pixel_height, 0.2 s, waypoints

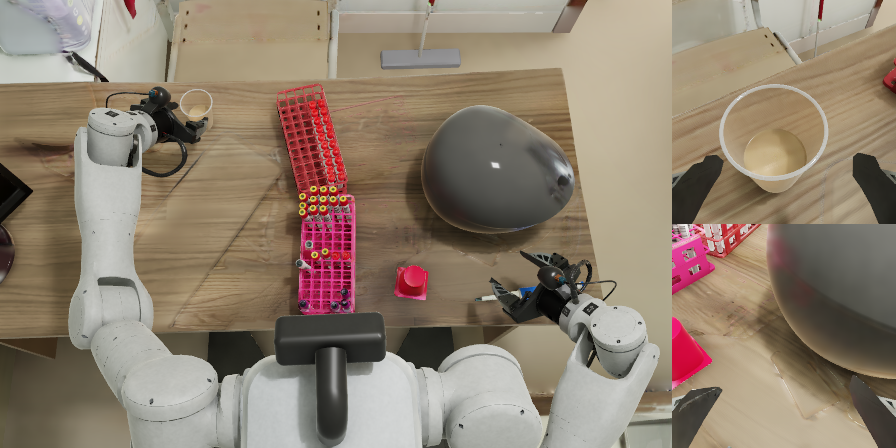R 324 1134 318, -46 62 64, 80 -3 60, 82. L -314 1171 670, 35 71 62, 88 -2 -47, 81. Camera 1268, 0 94 34, 100 0 0

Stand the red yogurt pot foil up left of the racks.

R482270127493470491500 L183119143499500485501
